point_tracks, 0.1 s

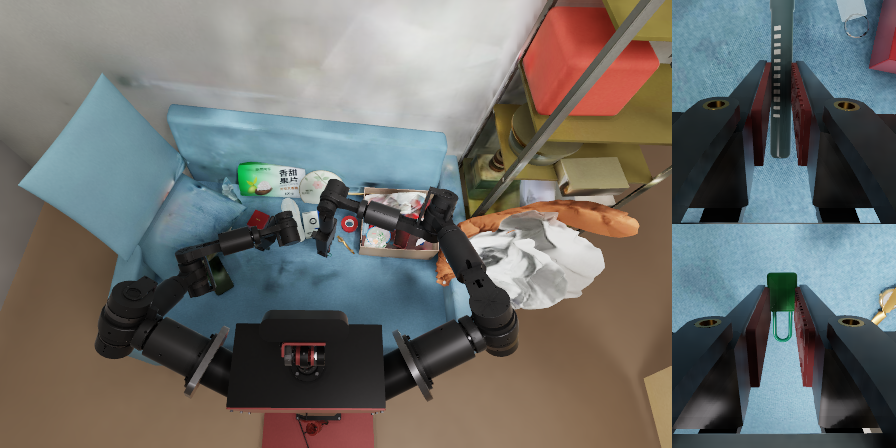R -39 108 1497, -3 43 90, 40 -82 40, 15. L -310 85 1569, -40 31 87, 25 -87 42, 12. Camera 1491, 2 -46 -89
0: (326.1, 239.9, 1.389)
1: (324.0, 256.0, 1.490)
2: (327.7, 248.3, 1.504)
10: (266.3, 236.8, 1.465)
11: (260.4, 241.5, 1.576)
12: (257.8, 248.6, 1.563)

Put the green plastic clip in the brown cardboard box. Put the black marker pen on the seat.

0: (326.3, 239.6, 1.387)
1: (324.6, 254.9, 1.490)
2: (327.5, 248.9, 1.501)
10: (266.5, 237.1, 1.463)
11: (260.4, 243.0, 1.572)
12: (258.7, 247.4, 1.564)
